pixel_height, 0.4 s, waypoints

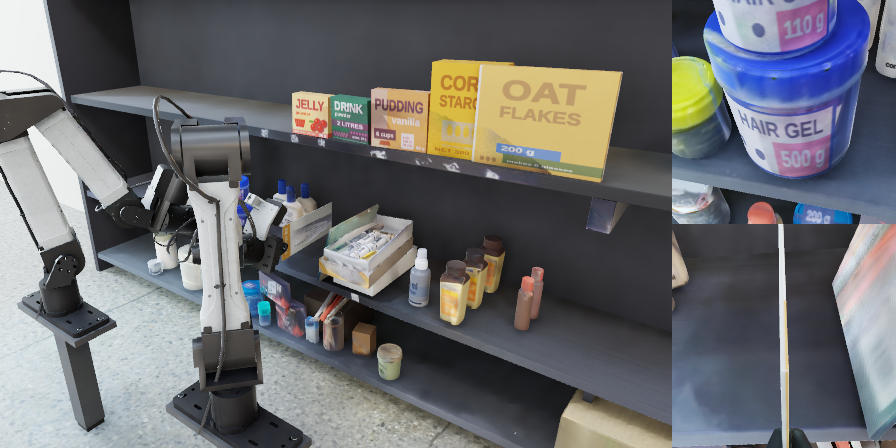R -108 474 972, 54 32 78, 81 7 -58, 2. L -275 470 1096, 35 39 85, 92 6 -40, 98. Camera 565, 0 40 92, 100 0 0

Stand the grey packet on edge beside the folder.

R284260062501501506498 L217220096513492488500
